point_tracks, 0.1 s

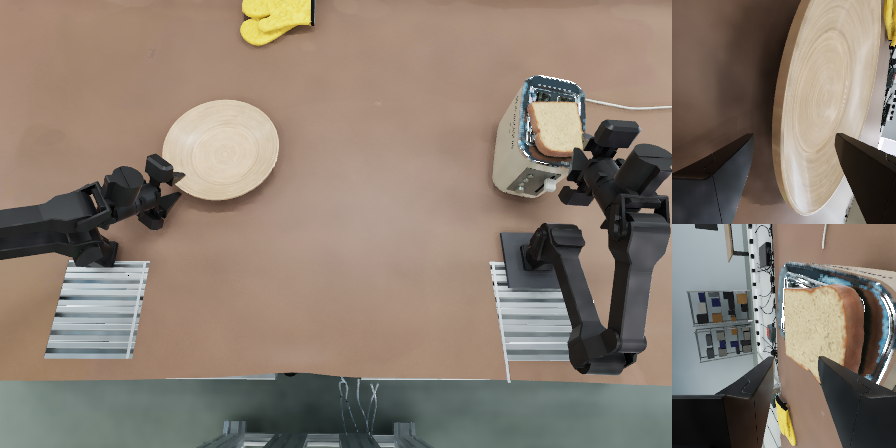R 502 -162 811, 6 -72 69, -4 69 72, 30. L -389 -96 985, 45 -36 82, 38 -75 -54, 55. Camera 946, 2 -36 -93
0: (605.8, 182.3, 0.728)
1: (588.0, 133.9, 0.793)
2: (576.0, 154.5, 0.829)
10: (137.4, 200.7, 0.887)
11: (181.5, 172.9, 0.964)
12: (176.5, 197.4, 1.005)

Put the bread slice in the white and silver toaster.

0: (610.6, 180.7, 0.718)
1: (590.2, 132.5, 0.785)
2: (578.4, 153.8, 0.820)
10: (135.6, 201.4, 0.883)
11: (180.0, 173.3, 0.960)
12: (175.0, 198.2, 1.001)
